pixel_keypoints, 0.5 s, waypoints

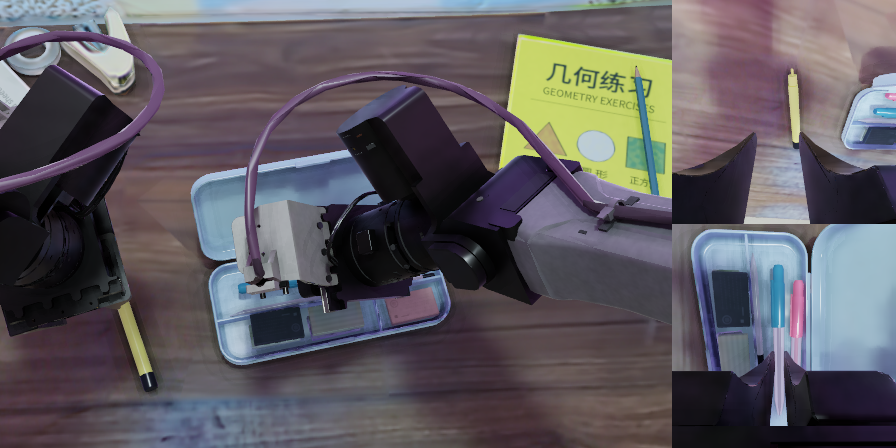R -7 43 719, -66 25 71, -17 -97 19, 8. L -201 61 651, -9 12 99, 95 -28 12, 40. Camera 699, 6 -41 -91

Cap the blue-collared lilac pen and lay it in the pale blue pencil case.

R591514491495575497491541494 L211607500287597500213630500
